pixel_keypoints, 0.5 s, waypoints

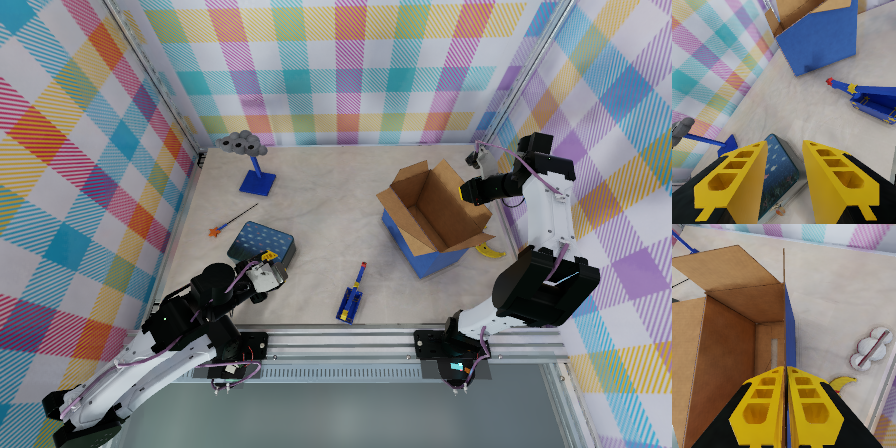R 348 -87 769, -38 1 93, 89 -27 37, 3. L -145 101 697, 60 -38 71, 49 87 5, 36. Camera 850, -2 -51 -86

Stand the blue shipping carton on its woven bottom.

R669441498628452504632450499 L393594500436581524420554541
